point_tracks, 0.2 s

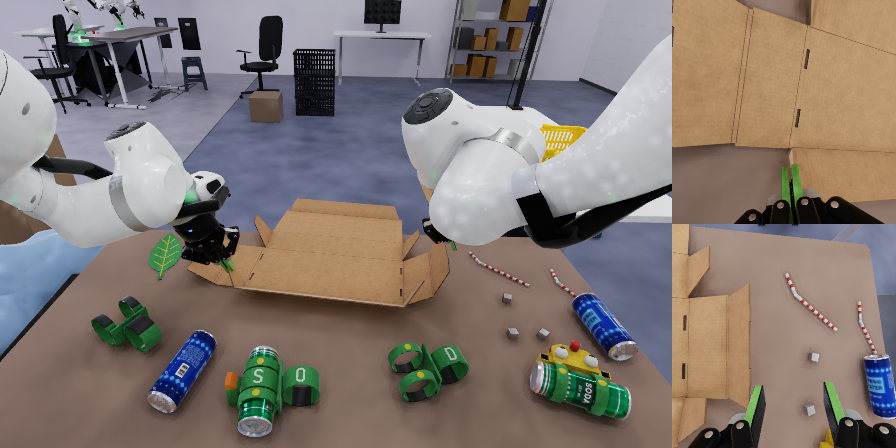R 262 30 743, 42 52 74, 91 -30 -30, 58. L -236 89 819, 29 69 66, 93 -36 -3, 4. Camera 595, 1 -84 -54
0: (457.8, 205.4, 0.653)
1: (449.0, 244.9, 0.754)
2: (488.8, 233.6, 0.731)
10: (198.7, 227.3, 0.740)
11: (232.8, 263.1, 0.819)
12: (222.7, 266.9, 0.820)

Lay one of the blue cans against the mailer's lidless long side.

0: (501.3, 210.0, 0.632)
1: (476.2, 253.1, 0.733)
2: (526.4, 242.4, 0.712)
10: (206.4, 217.4, 0.764)
11: (234.7, 259.5, 0.831)
12: (226.1, 262.4, 0.830)
